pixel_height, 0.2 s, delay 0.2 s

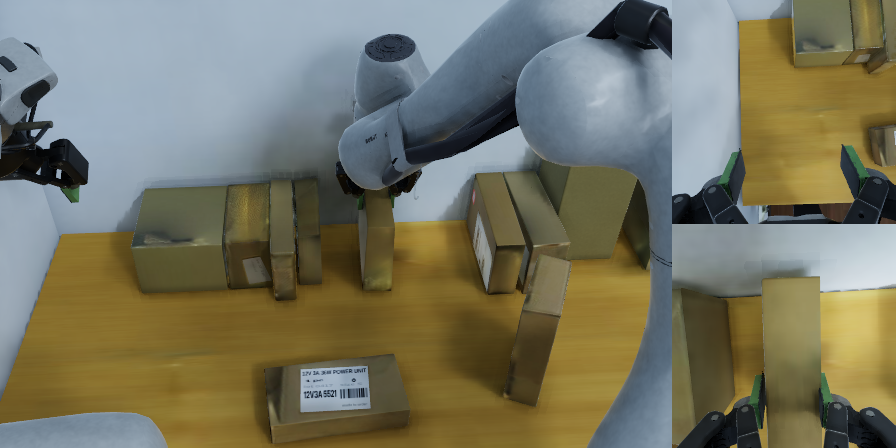R 68 758 970, -1 96 27, 100 0 4, 47. L -352 510 661, -2 89 46, 100 -1 7, 88. Camera 892, 0 64 77, 100 0 0

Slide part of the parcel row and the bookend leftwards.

R402202138498498499460
